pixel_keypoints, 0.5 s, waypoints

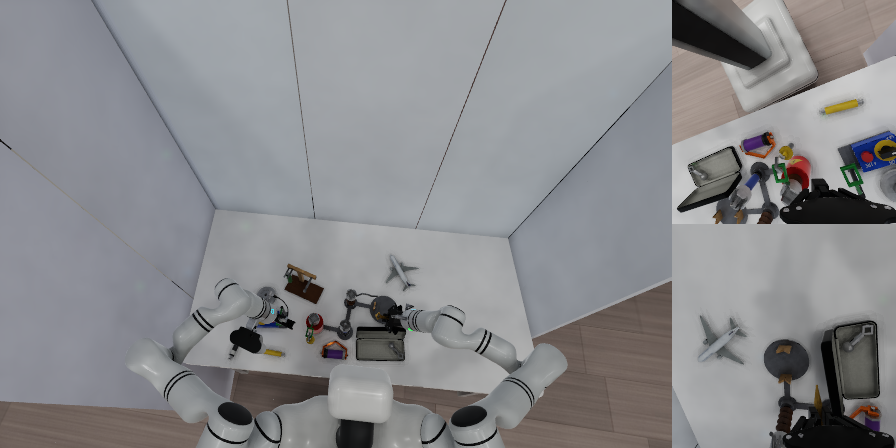R 160 298 1202, -34 19 92, -24 93 -27, 10. L -143 308 1167, 30 44 85, -86 -25 44, 0. Camera 1349, -1 -46 -89

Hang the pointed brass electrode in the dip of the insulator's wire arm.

R582629545553613524551621526 L459628510476640506481643504
